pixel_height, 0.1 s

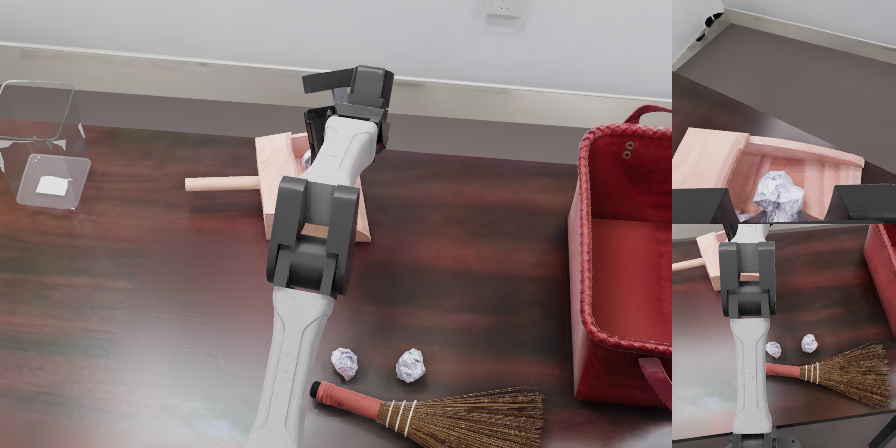R -22 1170 1138, -39 68 62, 90 16 40, 21. Camera 1196, 0 75 66, 100 0 0

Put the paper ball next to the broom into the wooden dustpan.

R322169028501500500528
